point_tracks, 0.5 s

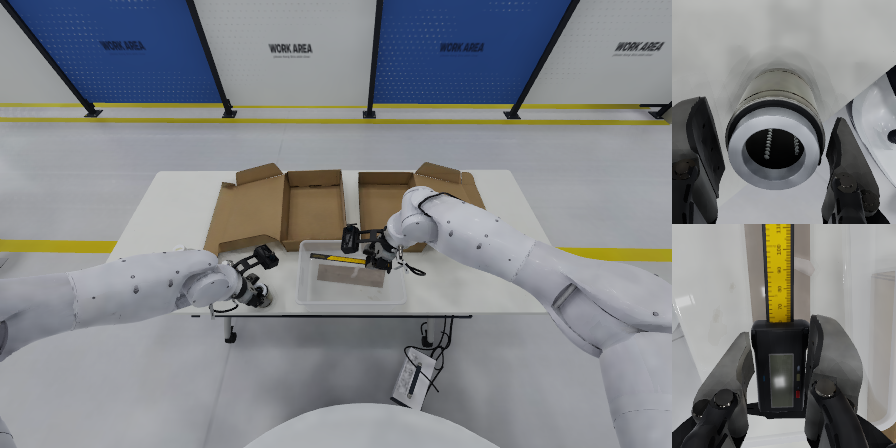R 97 104 746, -33 52 79, 13 -80 59, 33. L -216 198 756, 25 36 90, 69 58 -43, 67. Camera 772, -1 -59 -81
0: (391.5, 240.9, 0.652)
1: (369.8, 269.5, 0.731)
2: (370.8, 252.8, 0.762)
10: (235.4, 287.2, 0.648)
11: (269.3, 304.3, 0.737)
12: (251.8, 283.1, 0.775)

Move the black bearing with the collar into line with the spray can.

0: (393.1, 235.9, 0.637)
1: (371.1, 260.0, 0.726)
2: (371.5, 253.7, 0.737)
10: (236.1, 287.4, 0.651)
11: (269.9, 304.4, 0.739)
12: (252.4, 283.2, 0.777)
